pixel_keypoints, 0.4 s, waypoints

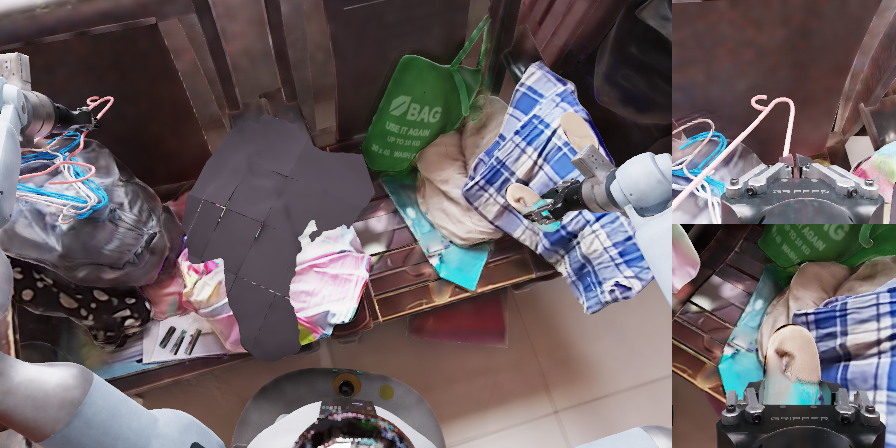R 422 -37 1100, -24 9 97, 70 -67 24, 61. L -473 -198 1026, 8 -11 99, 99 -5 -9, 6. Camera 1319, 0 -30 -95

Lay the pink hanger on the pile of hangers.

R783444472730463482756441473 L190363537233369533224369532
